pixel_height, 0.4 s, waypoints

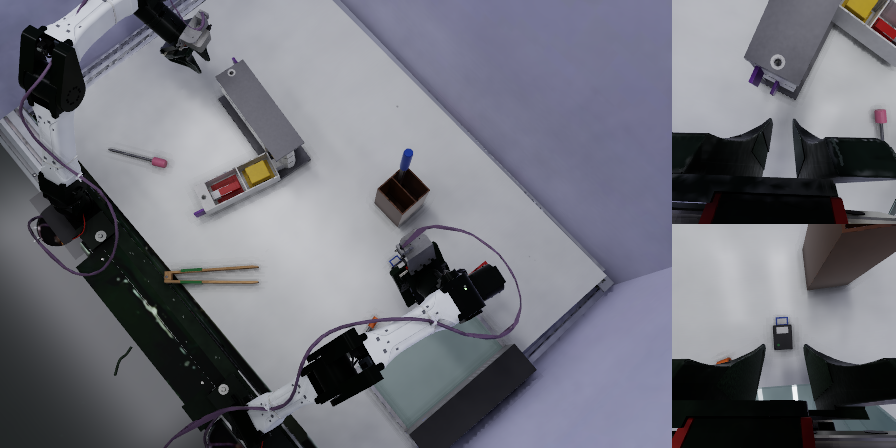R 156 1295 206, -40 70 59, 82 0 57, 58. L -296 1255 665, 64 67 -37, -48 -2 -88, 30. Camera 1356, 0 97 23, 100 0 0

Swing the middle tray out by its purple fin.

R411272061500500500501 L207060098496506489501
